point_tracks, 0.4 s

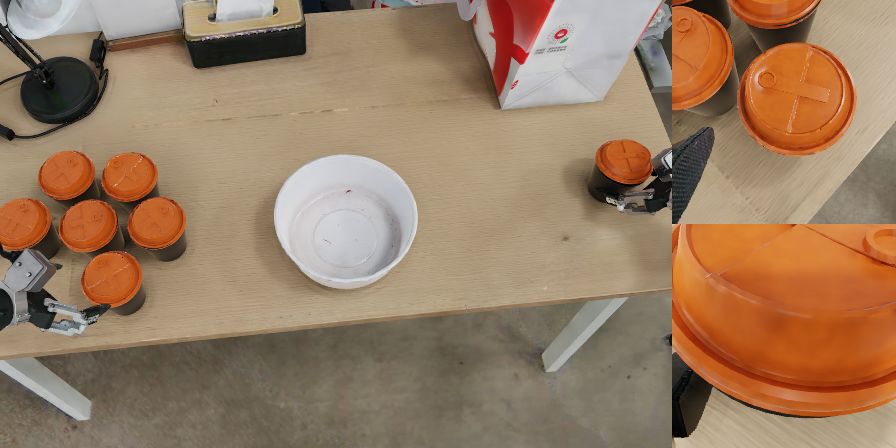R 488 -79 1127, -47 -25 84, 79 -55 28, 77. L -367 91 937, 39 -11 92, 80 54 -28, 97. Camera 1004, 0 -45 -89
0: (674.9, 193.7, 1.026)
1: (593.7, 193.9, 1.113)
2: (630.5, 164.7, 1.140)
10: (17.3, 303.9, 0.827)
11: (114.4, 308.8, 0.920)
12: (59.5, 263.8, 0.953)

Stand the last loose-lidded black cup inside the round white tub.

0: (680.3, 189.8, 1.013)
1: (599.7, 189.6, 1.102)
2: (632.5, 163.1, 1.126)
10: (-8.1, 300.2, 0.783)
11: (96.9, 304.7, 0.877)
12: (39.3, 257.3, 0.909)
